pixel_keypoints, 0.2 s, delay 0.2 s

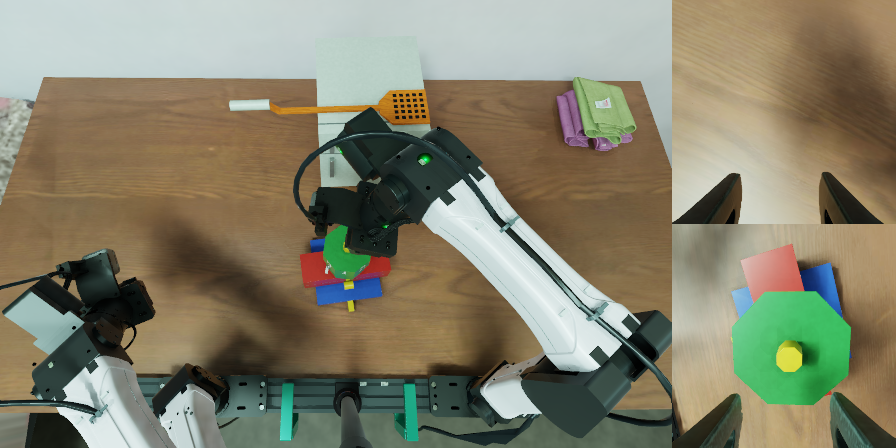R 34 21 591, -27 34 90, 13 -91 39, 41. L -365 119 651, -24 -22 95, 92 -36 15, 38. Camera 794, 1 -34 -94

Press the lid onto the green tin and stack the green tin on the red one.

R645504526571565459570508473 L271648500313590501278611500
